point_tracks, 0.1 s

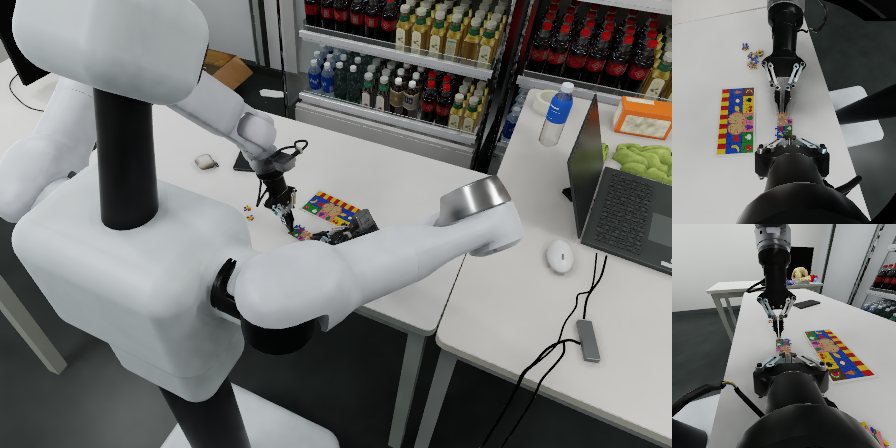R -59 34 1328, -65 -6 76, 66 -54 52, 10. L -119 14 1345, 21 79 58, -61 57 -55, 3. Camera 978, 0 -70 -71
0: (344.0, 241.0, 1.237)
1: (309.6, 240.2, 1.320)
2: (317.5, 233.8, 1.336)
10: (278.5, 191.9, 1.275)
11: (288.1, 231.7, 1.338)
12: (293.8, 226.7, 1.351)

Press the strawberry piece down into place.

0: (344.0, 239.4, 1.235)
1: (309.7, 238.7, 1.319)
2: (317.5, 232.5, 1.334)
10: (279.3, 190.3, 1.273)
11: (289.2, 230.2, 1.336)
12: (294.9, 225.1, 1.349)
